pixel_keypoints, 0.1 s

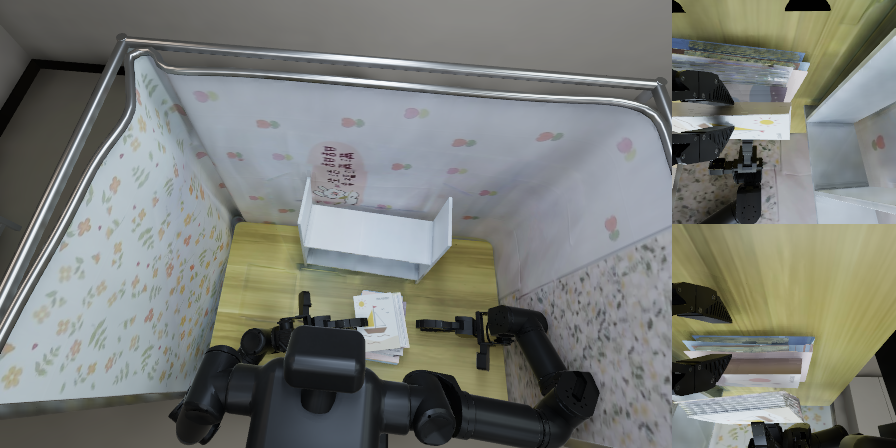R 289 345 1200, -84 11 53, -53 -40 -75, 40. L 83 318 1136, 91 4 42, 40 -37 -84, 27. Camera 1280, 2 -41 -91

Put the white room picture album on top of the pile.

R620653500587654497583649503 L494641512529644516525645496
